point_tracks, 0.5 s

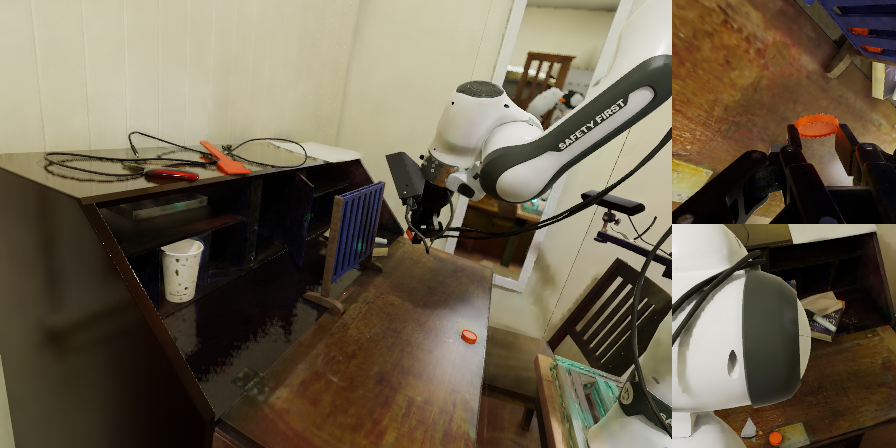R 180 21 812, -14 69 71, -13 -73 68, 30. Camera 430, 16 -93 -33
0: (432.8, 193.8, 0.726)
1: (418.3, 241.6, 0.795)
2: (412.2, 225.3, 0.829)

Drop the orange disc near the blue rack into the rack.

0: (435.1, 160.2, 0.739)
1: (406.9, 205.3, 0.805)
2: (407.2, 200.4, 0.821)
